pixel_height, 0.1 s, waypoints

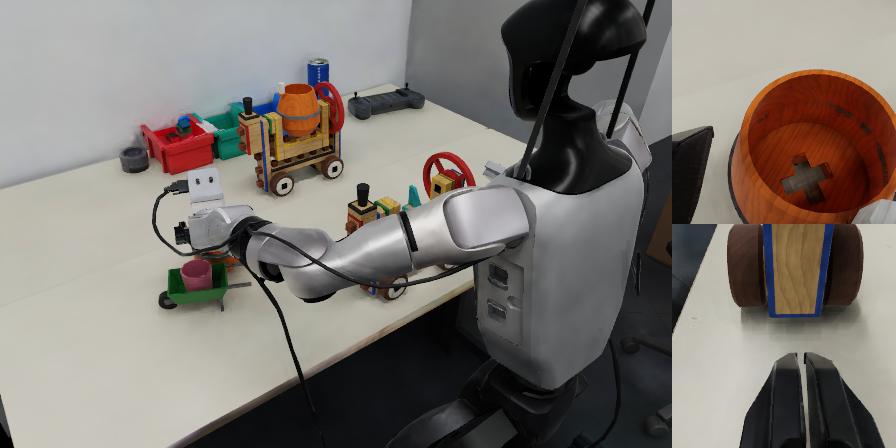R 248 590 850, -75 34 -56, -59 1 81, 3. L -208 536 777, -19 51 84, 97 -2 23, 81. Camera 625, 0 57 82, 100 0 0

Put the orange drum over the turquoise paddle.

R470227035500500500499 L213226085499501501501
